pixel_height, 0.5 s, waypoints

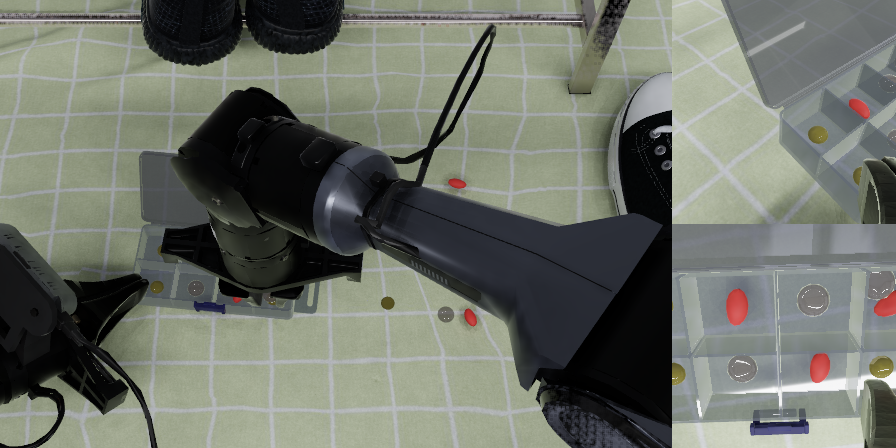R -36 679 258, 3 100 -2, 99 -3 -11, 12. L -148 684 256, 64 45 62, 70 -1 -72, 0. Camera 714, 2 91 42, 100 -2 0

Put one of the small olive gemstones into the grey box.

R271288035500500500515 L129292024499499501500
